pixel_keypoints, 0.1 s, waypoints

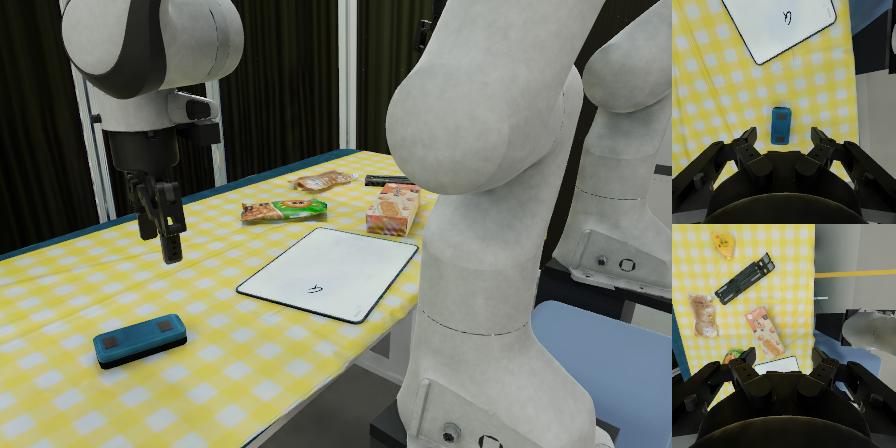R 221 -301 994, 0 91 40, 75 27 -60, 85. L -228 28 642, 1 93 37, 60 29 -74, 85. Camera 412, 0 -93 -38

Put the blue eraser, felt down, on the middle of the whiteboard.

L295424497322581496299536499
